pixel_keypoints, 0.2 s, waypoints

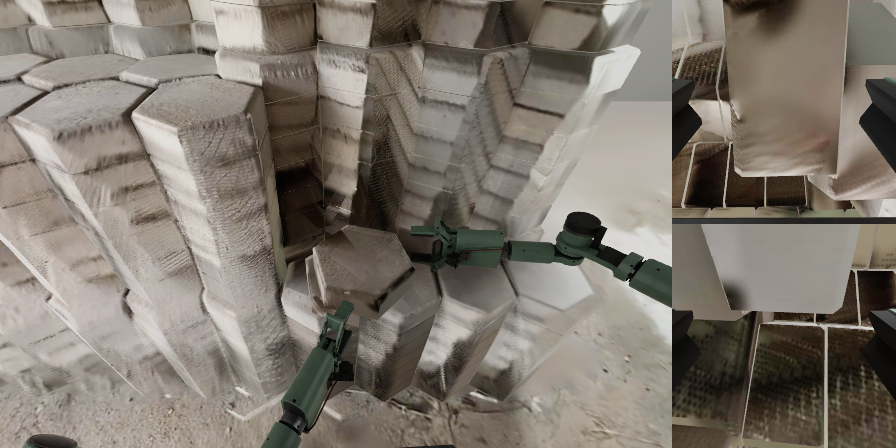R 177 49 763, -97 -5 24, -12 -76 -64, 75. L 23 180 615, 43 -57 70, -1 78 63, 73. Base. Head -4 42. Camera 1171, 0 -75 -66

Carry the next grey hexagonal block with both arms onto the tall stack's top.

R627535500573552503574506497 L477720501505660505507613501 B500500500 E501500
